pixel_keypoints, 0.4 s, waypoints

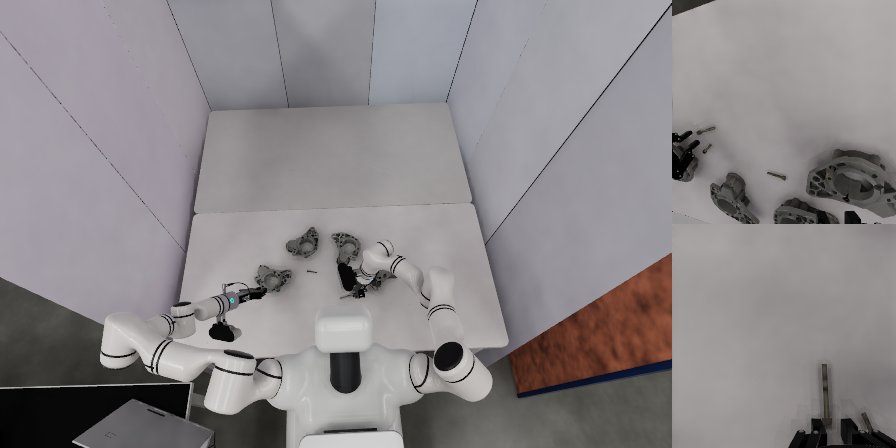R 69 254 1411, -19 52 83, -27 -84 47, 19. L -256 227 1297, 47 -7 88, -88 -1 47, 19. Camera 1386, -1 -48 -88

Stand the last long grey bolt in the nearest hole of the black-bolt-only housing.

R525584509520613507516594510 L402611500420598502431599498
